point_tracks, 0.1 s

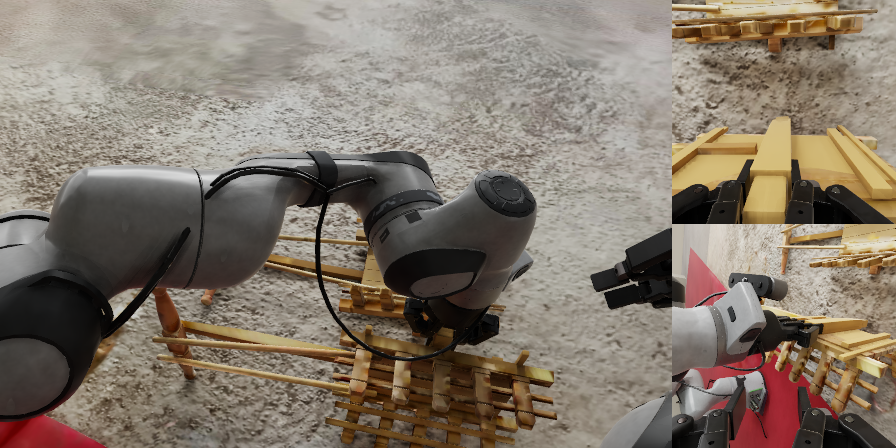R 328 79 681, -80 35 49, 60 51 62, 46. L 161 181 874, -5 62 79, 98 20 -9, 33. Camera 986, 0 -70 -71
0: (722.2, 257.4, 0.622)
1: (600.7, 277.5, 0.660)
2: (617.4, 301.4, 0.701)
10: (457.1, 302.2, 0.780)
11: (457.2, 345.3, 0.872)
12: (423.1, 337.9, 0.877)

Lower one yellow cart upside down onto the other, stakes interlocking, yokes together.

0: (722.0, 257.4, 0.623)
1: (600.7, 277.7, 0.661)
2: (617.2, 301.4, 0.701)
10: (461.2, 288.1, 0.755)
11: (451.5, 331.0, 0.850)
12: (438.1, 328.3, 0.852)
